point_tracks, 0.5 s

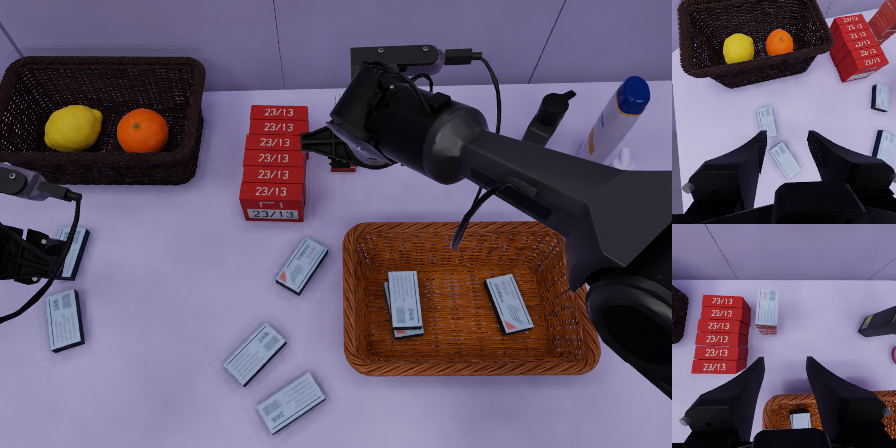R 46 -94 662, 4 -1 100, 100 -3 -4, 53. L -343 22 612, 15 -2 99, 96 24 -14, 54. Camera 685, 0 -47 -88
0: (377.0, 132.0, 0.542)
1: (343.4, 148.8, 0.663)
2: (403.1, 146.8, 0.661)
10: (-57.0, 251.0, 0.493)
11: (63.5, 251.4, 0.607)
12: (6.5, 235.6, 0.617)

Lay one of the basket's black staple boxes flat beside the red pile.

0: (425.4, 272.4, 0.525)
1: (376.3, 275.0, 0.644)
2: (438.0, 273.0, 0.645)
10: (-56.5, 250.8, 0.494)
11: (63.9, 251.4, 0.607)
12: (6.6, 235.5, 0.617)
